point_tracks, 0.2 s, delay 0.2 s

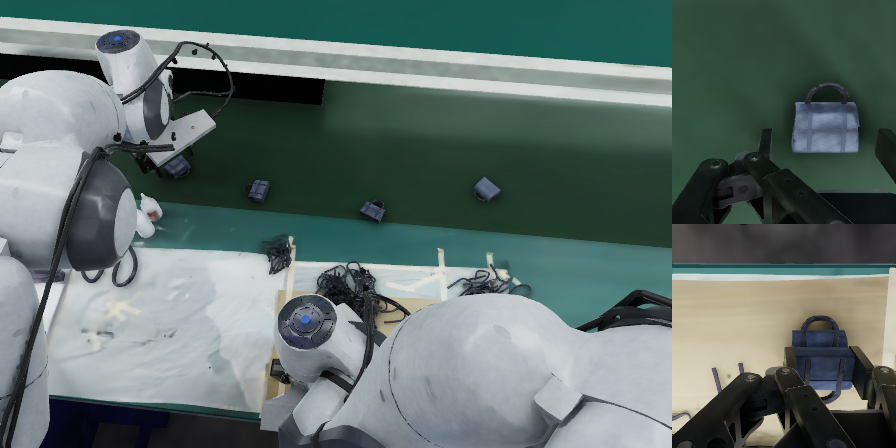R -34 273 911, 1 48 88, -99 -9 6, 41. L -347 -131 1145, 0 46 89, -72 62 -32, 75. Camera 966, 0 -47 -89
0: (312.8, 366.8, 0.805)
1: (333.6, 385.7, 0.909)
2: (298.1, 381.8, 0.913)
10: (157.9, 128.3, 1.039)
11: (156.1, 176.0, 1.130)
12: (192.4, 150.3, 1.161)

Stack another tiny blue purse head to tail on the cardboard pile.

0: (312.4, 366.2, 0.803)
1: (321.5, 383.6, 0.908)
2: (309.5, 382.3, 0.909)
10: (157.4, 127.8, 1.036)
11: (155.6, 175.7, 1.127)
12: (192.0, 149.9, 1.157)
